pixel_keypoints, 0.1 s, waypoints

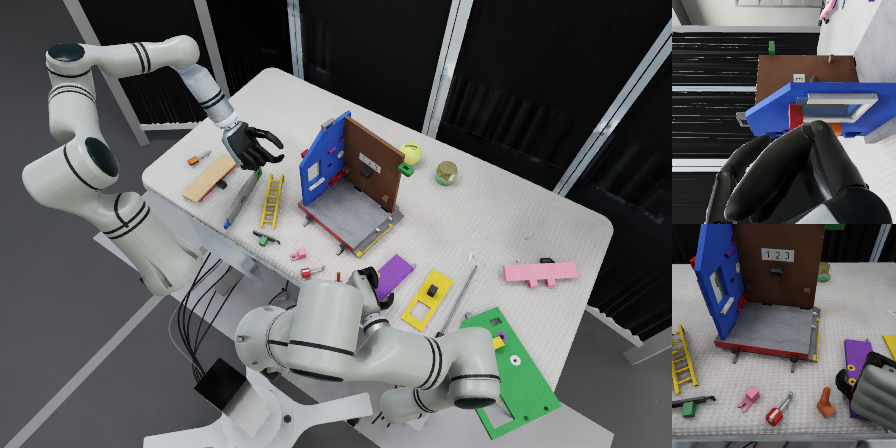R 103 146 1039, 47 0 88, -71 -59 38, 71, tips -21 83 125, -32 143 136, -29 87 77, -41 86 60, -60 81 54. L -130 -175 1049, 100 -1 2, -1 56 83, 25, tips 16 95 111, 41 115 137, 36 84 80, 48 85 63, 64 81 53. Camera 976, 0 -55 -83

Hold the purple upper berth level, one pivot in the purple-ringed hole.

R521602506558611505528572507t500500500i500500500m500500500 L397394500447404503446382497t500500499i500499500
